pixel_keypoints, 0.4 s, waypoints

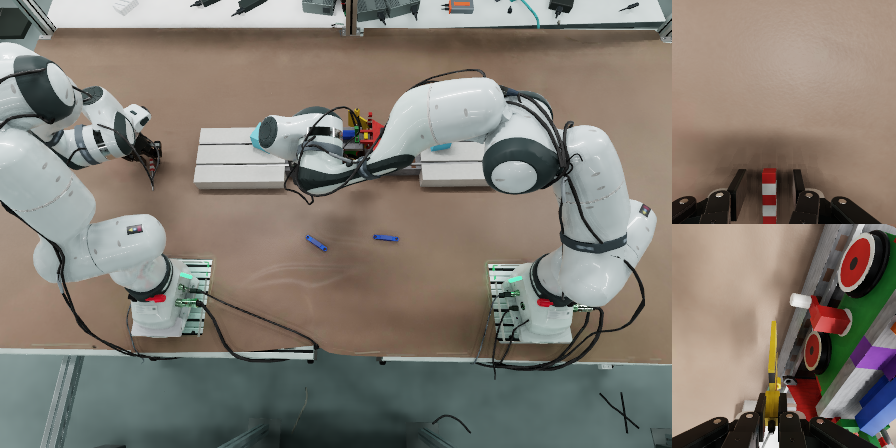R 40 -171 1143, 54 7 84, -26 -93 24, 12. L -613 -209 1317, 0 31 95, 99 -16 5, 41. Camera 1157, -2 -36 -93

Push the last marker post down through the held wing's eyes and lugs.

R491398500514416501513407499 L299379499320406499313407500
